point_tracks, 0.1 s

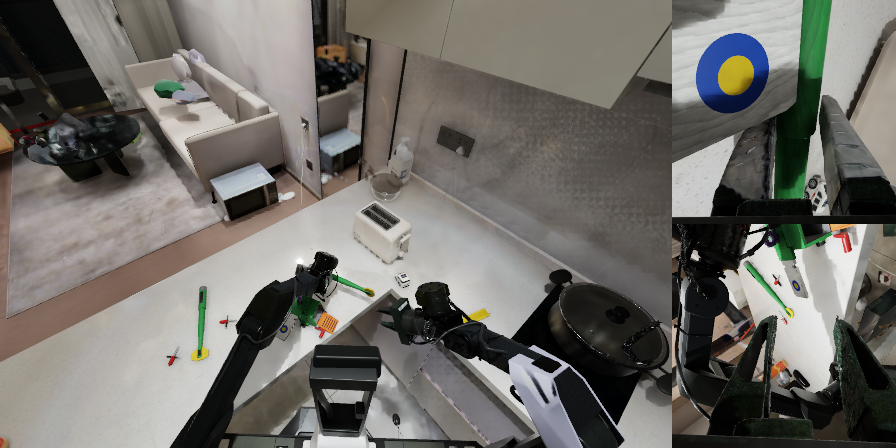R 124 250 751, -65 12 75, 32 94 12, 32. L -31 190 1060, 15 2 99, 29 -96 -2, 26. Camera 966, 0 -70 -72
0: (422.2, 324.4, 0.661)
1: (379.5, 309.1, 0.748)
2: (385.4, 326.7, 0.754)
10: (321.4, 280.1, 0.941)
11: (329.5, 268.8, 1.059)
12: (326.0, 280.4, 1.060)

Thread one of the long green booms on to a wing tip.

0: (422.2, 324.3, 0.661)
1: (379.5, 309.1, 0.748)
2: (385.4, 326.8, 0.754)
10: (321.1, 279.7, 0.938)
11: (328.7, 270.1, 1.057)
12: (326.2, 278.5, 1.057)
